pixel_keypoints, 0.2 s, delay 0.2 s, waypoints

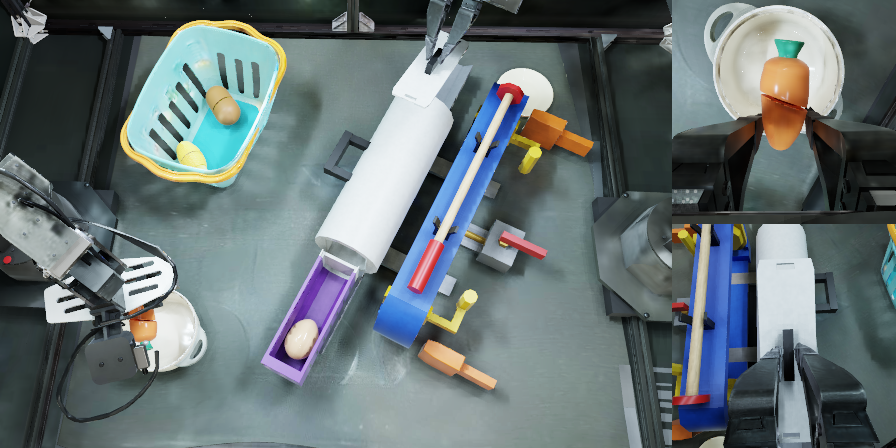R 136 -229 771, -34 85 39, -88 -44 19, 9. L -265 111 771, 0 39 92, -96 26 -11, 30. Camera 855, -1 -36 -93

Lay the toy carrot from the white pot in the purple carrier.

R639125500607252501593244499 L293564440313616448328605448
